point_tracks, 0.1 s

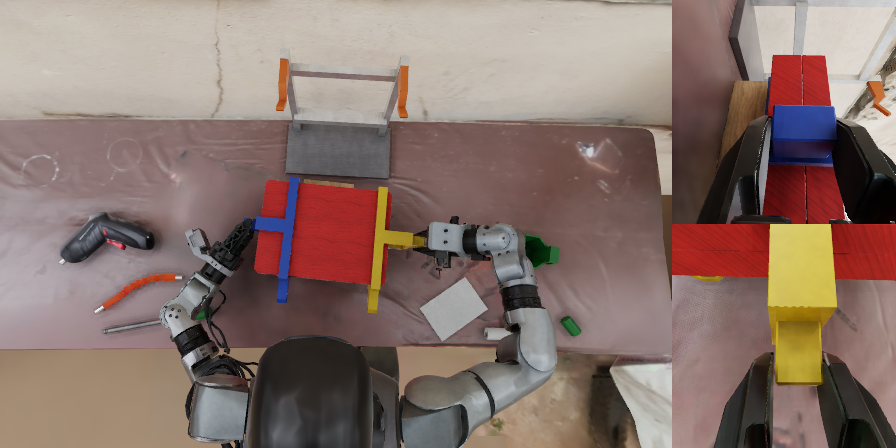R 169 38 794, -73 5 69, 9 -98 17, 20. L -175 2 790, 57 -81 16, 3 -17 -98, 32. Camera 860, 2 -17 -98
0: (475.7, 241.4, 0.712)
1: (418.1, 252.3, 0.791)
2: (419.2, 233.0, 0.797)
10: (213.4, 273.7, 0.771)
11: (247.5, 222.7, 0.764)
12: (252.3, 227.0, 0.815)

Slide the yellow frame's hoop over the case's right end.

0: (471.8, 241.0, 0.711)
1: (414.7, 247.4, 0.791)
2: (415.2, 237.7, 0.795)
10: (213.4, 273.7, 0.771)
11: (249.0, 224.1, 0.780)
12: (250.9, 225.7, 0.800)
